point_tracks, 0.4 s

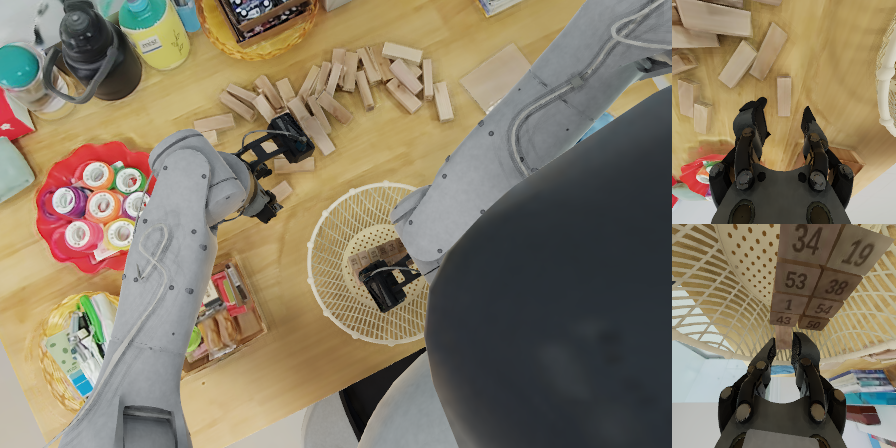R 156 26 895, 17 6 98, -53 -83 14, 21. L -110 -45 918, 21 2 98, 61 78 -15, 45. Camera 946, 0 -19 -98
0: (437.7, 237.6, 0.777)
1: (444.8, 252.0, 0.892)
2: (429.8, 229.6, 0.898)
10: (237.4, 189.3, 0.801)
11: (278.3, 211.4, 0.913)
12: (254.1, 179.8, 0.923)

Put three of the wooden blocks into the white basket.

0: (437.4, 237.5, 0.777)
1: (447.3, 255.4, 0.891)
2: (427.4, 225.6, 0.899)
10: (241.0, 188.2, 0.805)
11: (280.9, 210.3, 0.918)
12: (257.0, 179.3, 0.928)
